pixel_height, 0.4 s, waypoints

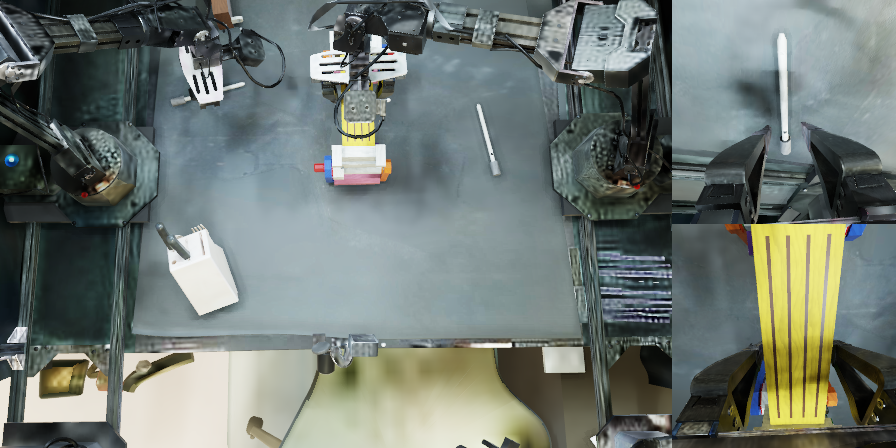R 28 920 394, 1 98 -18, -100 1 -2, 62. L -270 1007 450, -17 98 -5, 29 0 -96, 30. Camera 1039, -1 98 18, 100 1 0

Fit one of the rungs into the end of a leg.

R357098119500500500501 L200094015500500500499
